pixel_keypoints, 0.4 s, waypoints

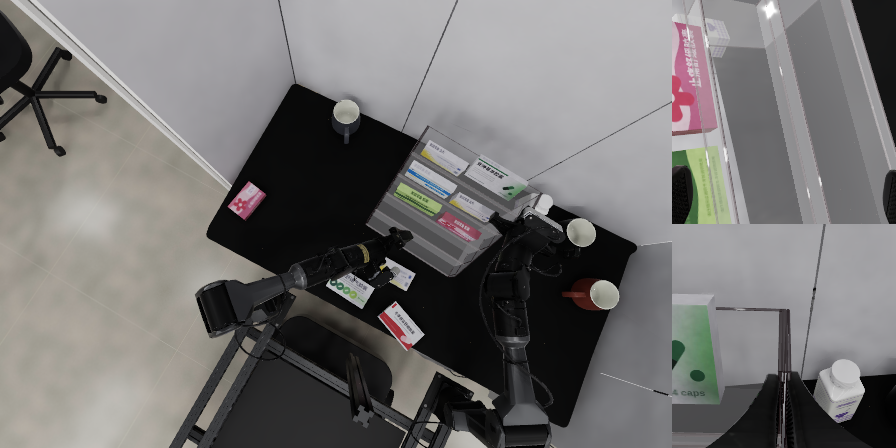R 430 -25 767, 50 -68 54, 84 54 -10, 2. L 158 55 906, 75 -16 64, -50 49 71, 94. Camera 1065, 0 -17 -98

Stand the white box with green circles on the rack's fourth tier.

R680541500688480500694486500 L502562522506585522534537587
